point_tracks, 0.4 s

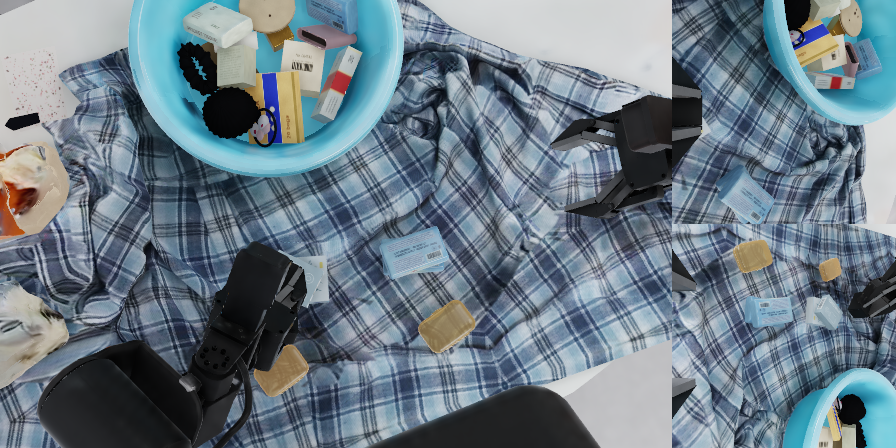R 258 -52 980, -70 25 67, -15 -97 19, 65. L -59 60 983, 30 -45 84, 90 43 -9, 22. Camera 1093, 0 -20 -98
0: (672.6, 143.4, 0.899)
1: (577.3, 213.9, 0.972)
2: (561.5, 140.1, 0.988)
10: (240.4, 338.8, 0.882)
11: (299.6, 286.2, 0.981)
12: (265.3, 269.7, 0.984)

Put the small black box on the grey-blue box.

0: (672.6, 143.5, 0.899)
1: (577.3, 214.0, 0.972)
2: (561.5, 139.9, 0.988)
10: (245.0, 335.0, 0.889)
11: (294.7, 278.5, 0.988)
12: (278.7, 270.8, 0.990)
